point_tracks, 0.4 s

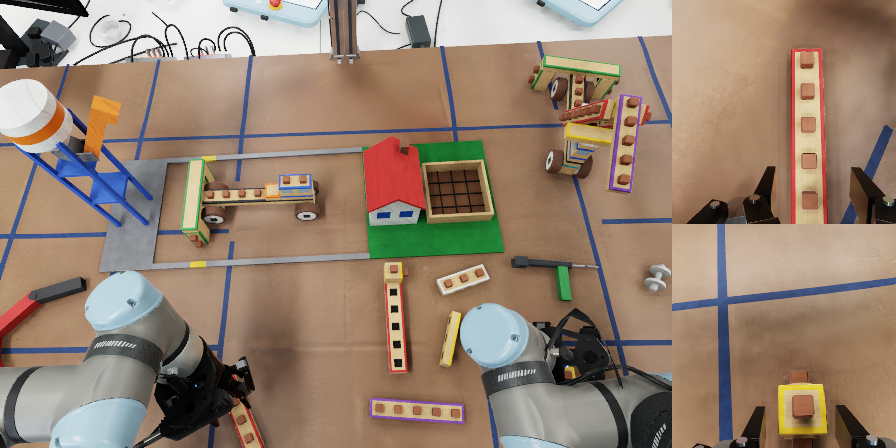R 379 256 738, 61 39 69, -13 91 -40, 47. L -173 306 712, 25 70 67, -88 45 -15, 52. Camera 828, -5 -41 -91
0: (538.0, 361.8, 0.656)
1: (557.0, 353.7, 0.752)
2: (559.9, 395.1, 0.725)
10: (197.2, 376.2, 0.632)
11: (210.9, 421.7, 0.707)
12: (250.9, 399.2, 0.717)

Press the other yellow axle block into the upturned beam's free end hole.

0: (539.6, 362.8, 0.660)
1: (558.3, 354.8, 0.756)
2: (561.2, 396.1, 0.729)
10: (197.1, 376.3, 0.632)
11: (210.9, 421.7, 0.707)
12: (250.9, 399.2, 0.717)
